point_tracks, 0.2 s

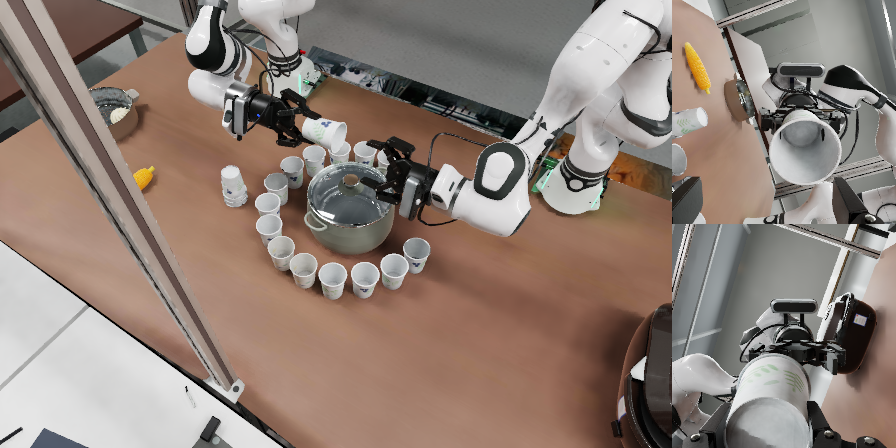R -50 -220 1057, 86 39 -34, -15 82 56, 55. L 65 -142 1027, -84 -39 37, 12 -81 -58, 89. Camera 1090, -1 -61 -80
0: (272.5, 113.4, 1.098)
1: (316.3, 113.7, 1.036)
2: (312.3, 144.0, 1.078)
10: (412.9, 179.6, 0.982)
11: (368.5, 138.7, 0.996)
12: (361.2, 181.8, 1.059)

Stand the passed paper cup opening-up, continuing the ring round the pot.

0: (277.9, 121.5, 1.090)
1: (321.2, 132.4, 1.042)
2: (318.8, 146.3, 1.062)
10: (404.9, 175.8, 0.982)
11: (361.6, 133.2, 0.989)
12: (352.0, 176.6, 1.052)
